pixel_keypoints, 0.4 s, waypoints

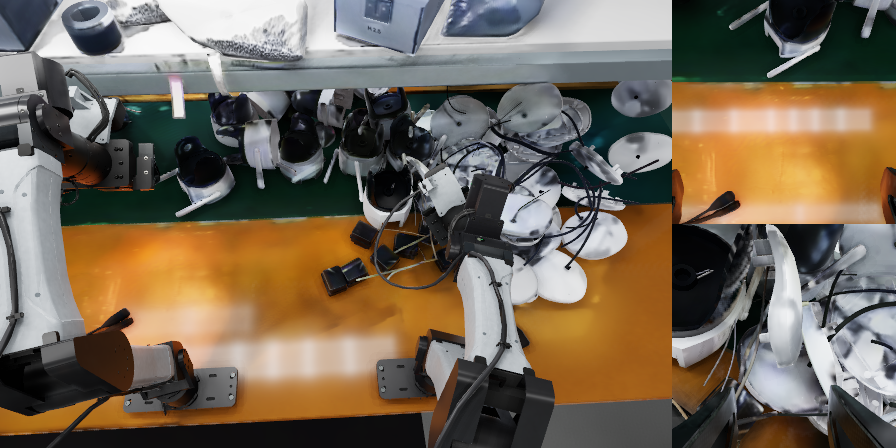R 212 -42 819, -6 -38 92, 83 -53 -17, 47. L -335 -75 648, -3 7 100, 100 -4 3, 98. Camera 829, 1 -51 -86

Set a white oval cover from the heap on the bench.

R621498553588475543613449543
